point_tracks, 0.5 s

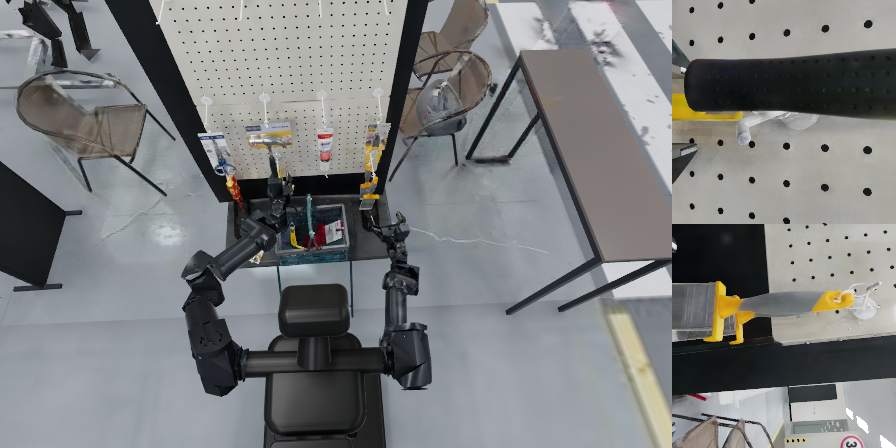R 188 -47 1481, -24 -86 45, 96 -16 22, 107. L -215 -182 1434, -7 -79 61, 100 -6 4, 49. Camera 1505, 1 -46 -89
0: (392.4, 238.5, 1.427)
1: (368.1, 214.6, 1.468)
2: (397.7, 209.8, 1.495)
10: (279.9, 200.3, 1.361)
11: (289.3, 176.6, 1.436)
12: (271.6, 177.6, 1.432)

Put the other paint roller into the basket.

10: (279.3, 198.9, 1.362)
11: (288.8, 175.2, 1.437)
12: (270.7, 176.3, 1.434)
